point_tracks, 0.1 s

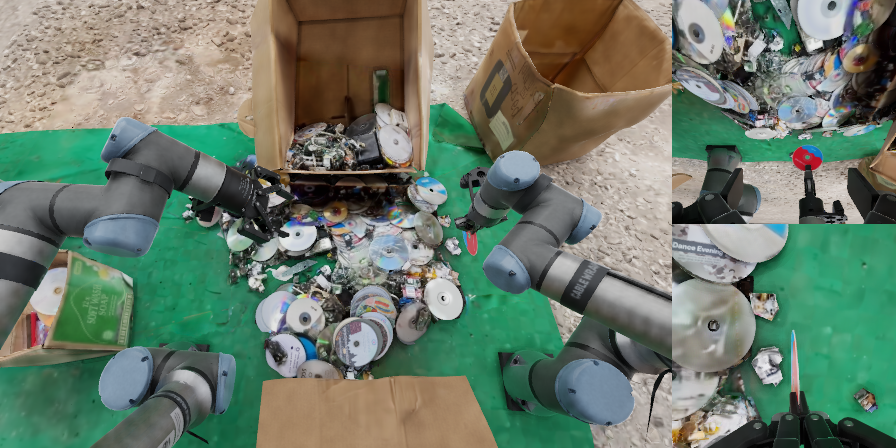R 385 15 813, 19 37 91, 98 -17 -13, 3. L -99 -15 622, 68 34 65, 6 -91 40, 87. Camera 895, -2 -40 -92
0: (485.4, 211.9, 0.704)
1: (469.1, 230.2, 0.814)
2: (477.6, 228.9, 0.812)
10: (239.7, 194.3, 0.544)
11: (292.9, 195.0, 0.644)
12: (286.6, 240.1, 0.600)

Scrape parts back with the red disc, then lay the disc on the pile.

0: (532.5, 220.0, 0.677)
1: (509.4, 237.6, 0.788)
2: (517.1, 235.9, 0.785)
10: (239.8, 194.3, 0.544)
11: (293.0, 195.0, 0.644)
12: (286.7, 240.2, 0.600)
